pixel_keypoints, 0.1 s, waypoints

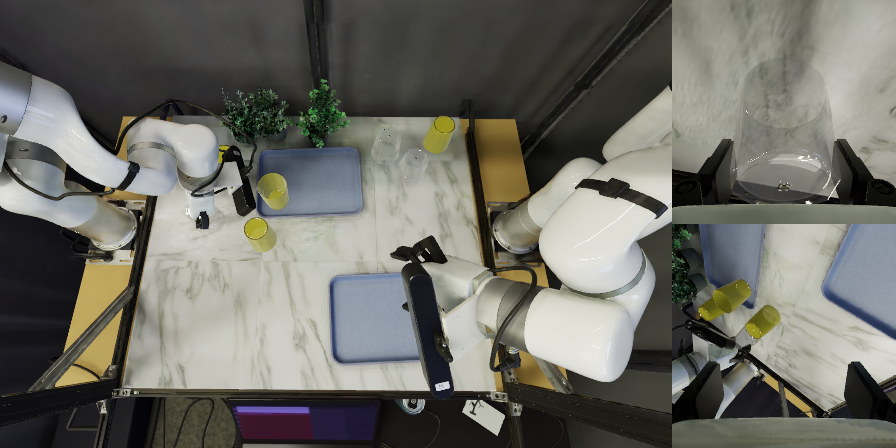R 113 92 572, -53 -9 85, 25 93 25, 89. L -351 -29 861, -33 42 84, 33 89 -32, 68. Camera 872, 0 -33 -94

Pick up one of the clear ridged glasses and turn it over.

L364448497367500502361466493
